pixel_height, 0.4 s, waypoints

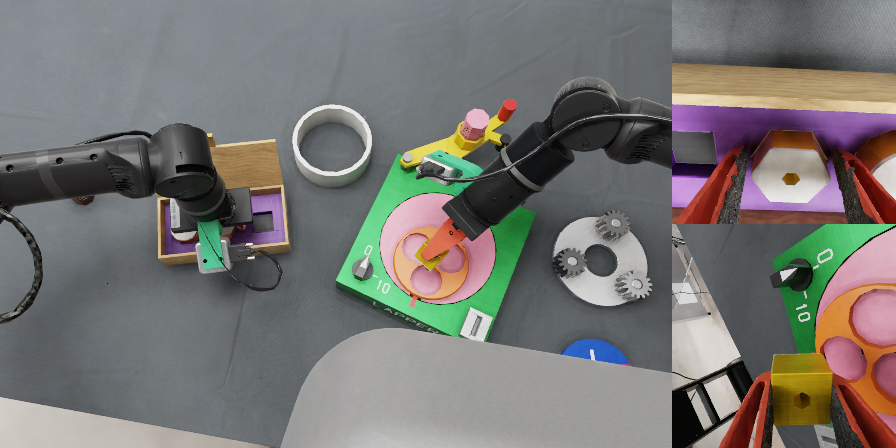R 128 647 181, -54 75 -38, 55 66 51, 29. L -168 756 251, -1 100 2, -99 -1 -14, 45. Camera 787, 0 95 32, 100 0 0

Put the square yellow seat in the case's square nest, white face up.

R442235166438557509486 L223210079492493499499
